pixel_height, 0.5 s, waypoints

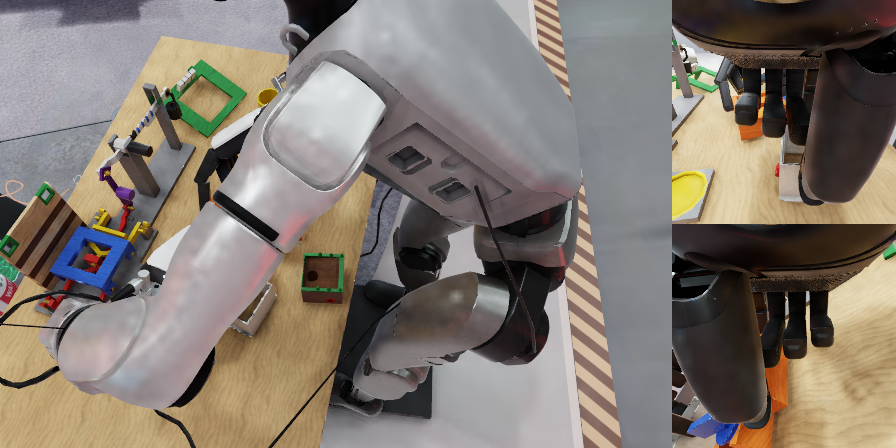R -150 670 404, 4 60 -80, -100 0 -5, 84, tips 10 61 195, -10 204 194, -14 79 131, -32 79 122, -51 87 115. L -141 660 257, 38 91 -19, -53 5 -84, 63, tips -50 -72 187, -71 -191 183, -50 -79 119, -66 -78 108, -83 -83 96. Camera 879, 0 87 49, 100 0 0

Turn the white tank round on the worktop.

R241209210500500500453t500499499i500500500m500500500 L237295227499478499453i500500500m500500500
